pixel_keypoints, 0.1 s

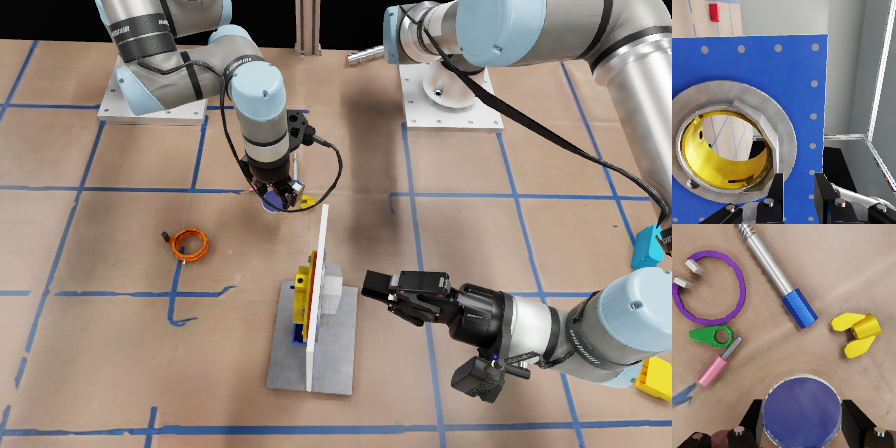R -127 -51 900, -4 49 87, 85 48 -22, 55. L 46 79 568, -96 -27 10, 5 -51 -86, 23. Camera 814, 6 -49 -87

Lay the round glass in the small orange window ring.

R378450452384491455395508461 L624630500537581503533598497
